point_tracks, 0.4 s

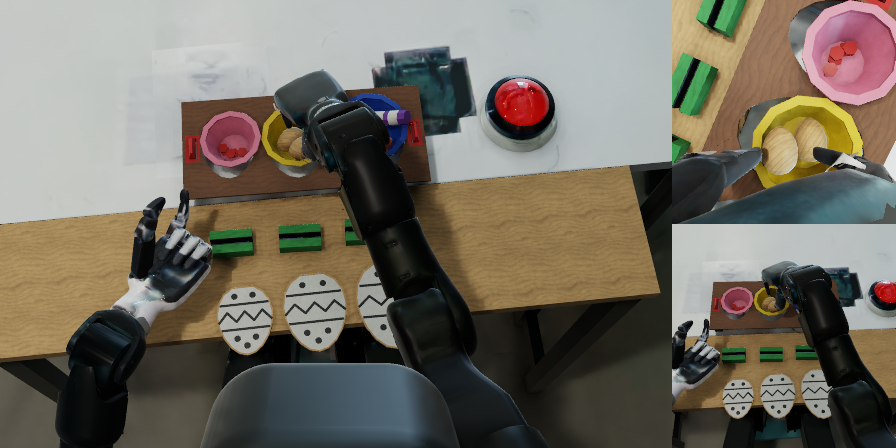R -55 -120 1258, -22 48 85, -48 -81 33, 38, tips -31 100 171, -36 158 184, -33 98 111, -53 109 113, -68 107 107. L -212 -18 1140, 15 -82 -55, 43 -45 78, 48, tips -27 122 120, -20 198 118, -5 129 78, 15 132 75, 29 135 74. Camera 1215, 0 -37 -93
0: (314.2, 85.7, 1.156)
1: (306.9, 154.3, 1.248)
2: (287.4, 122.0, 1.267)
3: (-0.031, 0.100, 0.171)
4: (-0.036, 0.158, 0.184)
5: (-0.033, 0.098, 0.111)
6: (-0.053, 0.109, 0.113)
7: (-0.068, 0.107, 0.107)
10: (164.6, 283.5, 1.206)
11: (184.3, 198.0, 1.166)
12: (153.2, 221.5, 1.113)
13: (-0.027, 0.122, 0.120)
14: (-0.020, 0.198, 0.118)
15: (-0.005, 0.129, 0.078)
16: (0.015, 0.132, 0.075)
17: (0.029, 0.135, 0.074)

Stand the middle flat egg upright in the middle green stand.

0: (325.5, 121.9, 1.113)
1: (313.1, 177.7, 1.216)
2: (294.9, 144.7, 1.226)
3: (-0.031, 0.101, 0.171)
4: (-0.036, 0.156, 0.184)
10: (164.5, 283.4, 1.206)
11: (185.0, 197.3, 1.168)
12: (152.0, 222.2, 1.111)
